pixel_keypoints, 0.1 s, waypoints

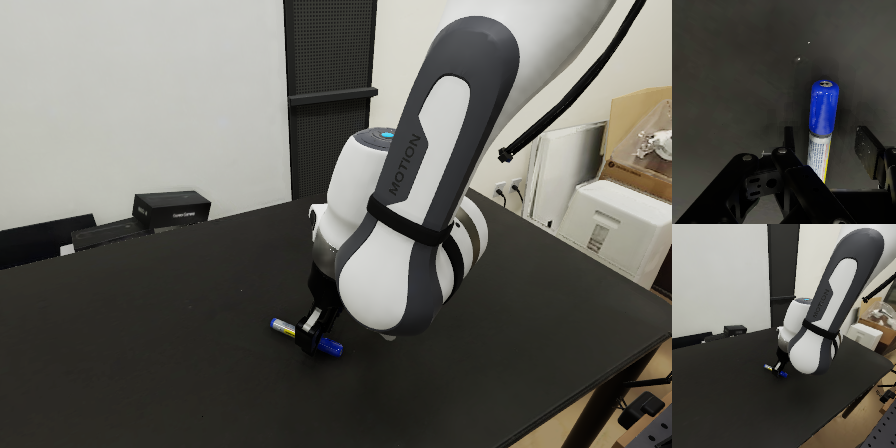R -28 174 615, -22 76 61, -48 46 -75, 50. Camera 504, 2 -84 -54

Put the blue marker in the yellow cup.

R496594513491648514467697509
